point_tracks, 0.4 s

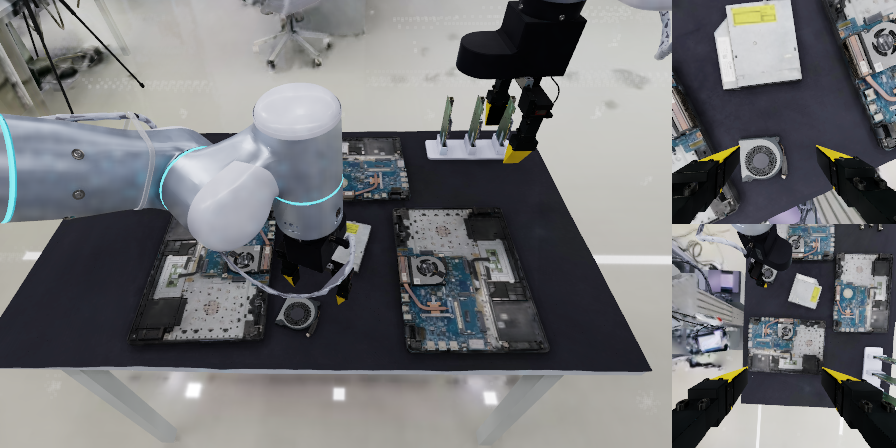R 236 -123 552, 2 67 74, -2 -74 67, 84. L -35 116 716, 3 66 75, 91 30 -30, 84. Camera 679, -3 -67 -74
0: (535.4, 50.1, 0.463)
1: (516.9, 159.1, 0.518)
2: (494.1, 114.9, 0.587)
10: (311.9, 247.4, 0.626)
11: (343.0, 298.6, 0.700)
12: (291.9, 278.7, 0.731)

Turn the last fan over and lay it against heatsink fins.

0: (535.4, 50.0, 0.463)
1: (517.0, 159.3, 0.517)
2: (493.9, 114.6, 0.587)
10: (294.6, 251.5, 0.624)
11: (328.5, 301.1, 0.700)
12: (276.1, 283.1, 0.728)
